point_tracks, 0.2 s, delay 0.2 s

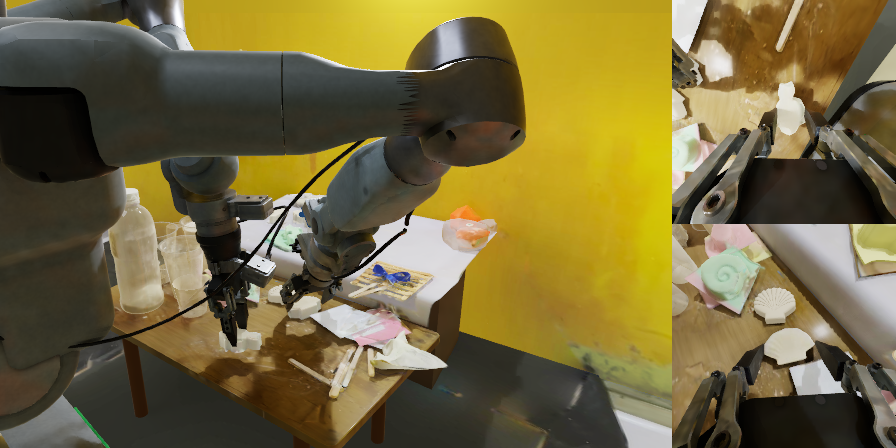R -60 159 1022, -24 56 79, 91 -15 39, 73. L -162 185 868, 10 93 34, -24 35 -90, 35. Camera 540, 1 -93 -37
0: (318.7, 275.4, 0.927)
1: (283.0, 310.3, 1.004)
2: (327.1, 300.1, 1.040)
10: (225.7, 269.9, 0.828)
11: (231.4, 344.6, 0.843)
12: (245.0, 326.5, 0.893)

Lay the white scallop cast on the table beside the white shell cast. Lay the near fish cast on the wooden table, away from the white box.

0: (319.8, 254.1, 0.916)
1: (283.5, 291.0, 0.993)
2: (328.7, 281.2, 1.029)
10: (227.3, 287.2, 0.831)
11: (230.7, 363.9, 0.840)
12: (247.6, 340.1, 0.903)
